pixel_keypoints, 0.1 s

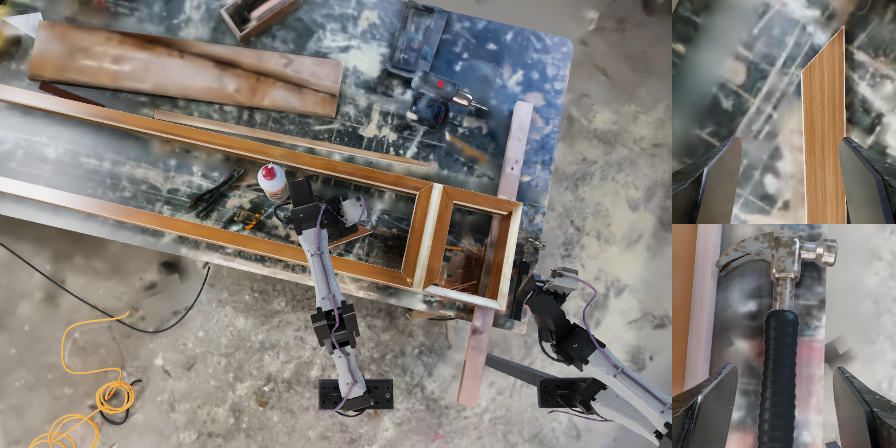R 544 153 1205, 19 -71 67, 98 21 -6, 56. L 17 -11 1223, 63 -9 77, 30 94 -13, 58. Camera 1313, 0 -17 -99

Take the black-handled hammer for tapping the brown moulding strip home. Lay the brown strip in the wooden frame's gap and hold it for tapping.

R701639507685577503710586504 L477503513511517507505481508
